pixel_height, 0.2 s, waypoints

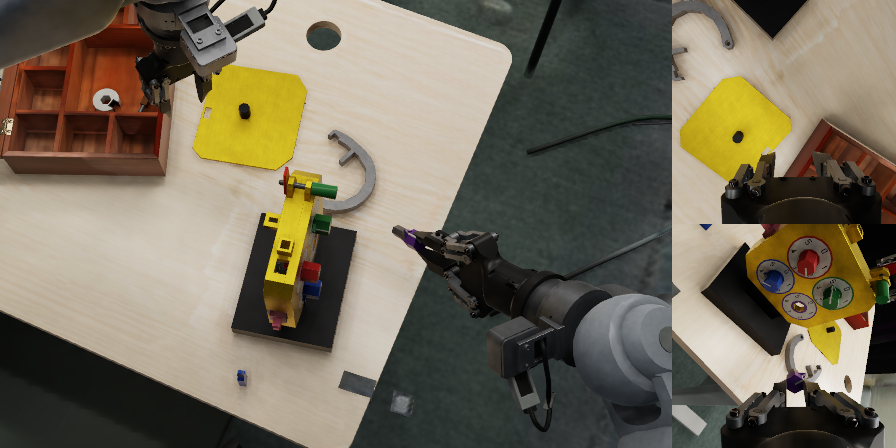R 95 916 361, -55 59 59, -15 -76 63, 19. L -182 916 540, -11 99 2, -83 -8 -55, 43. Camera 1015, 0 92 39, 100 0 0

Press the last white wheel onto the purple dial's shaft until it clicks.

R421243097497501503481 L174103095501497499501
